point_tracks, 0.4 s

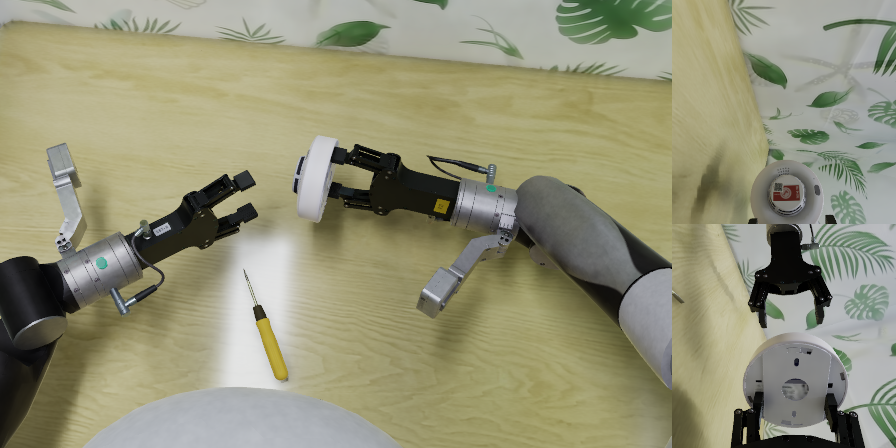R 6 -57 1048, -97 -23 6, 8 -55 -83, 58. L -106 -28 1022, 85 -44 28, 4 -47 -88, 64. Camera 1105, 0 -28 -96
0: (442.9, 198.7, 1.041)
1: (338.2, 194.3, 1.080)
2: (343.9, 154.1, 1.015)
10: (144.8, 247.5, 0.989)
11: (240.0, 180.1, 0.985)
12: (243.7, 217.1, 1.060)

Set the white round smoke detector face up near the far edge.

0: (442.7, 197.3, 1.040)
1: (339.3, 182.7, 1.062)
2: (342.1, 163.7, 1.031)
10: (163.4, 232.7, 0.999)
11: (257.8, 166.0, 0.995)
12: (260.3, 203.5, 1.069)
